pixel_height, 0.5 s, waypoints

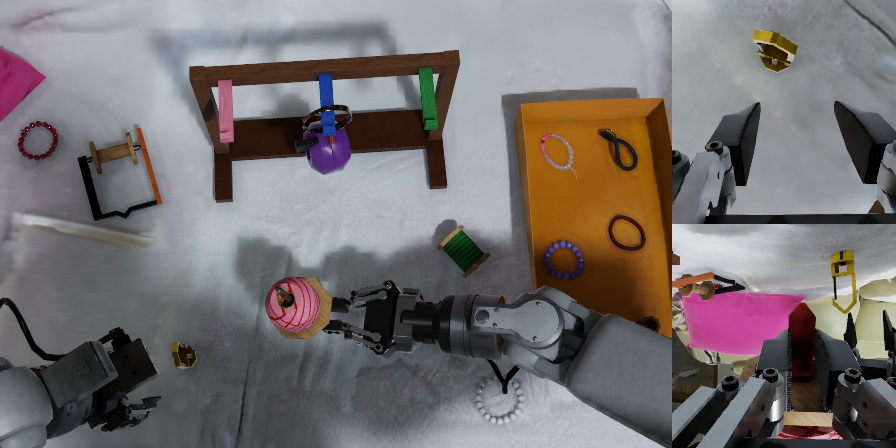R -34 1130 258, -93 33 14, -15 2 -99, 16. L -238 1146 175, 29 93 24, 51 6 -86, 51. Camera 1229, 0 95 32, 100 0 0

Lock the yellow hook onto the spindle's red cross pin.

R309314099500500500484 L165361088497529527501
